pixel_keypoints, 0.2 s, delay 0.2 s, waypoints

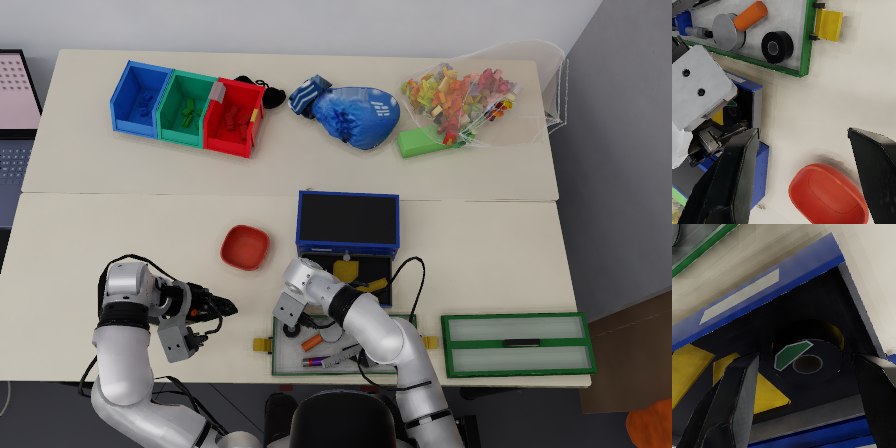R -41 114 1002, 10 17 98, -84 -52 17, 46. L -197 154 880, 57 31 76, -82 28 50, 44. Camera 1018, 2 -37 -93

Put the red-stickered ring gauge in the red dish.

R477581466498599470473575469 L356616510390639513417632523
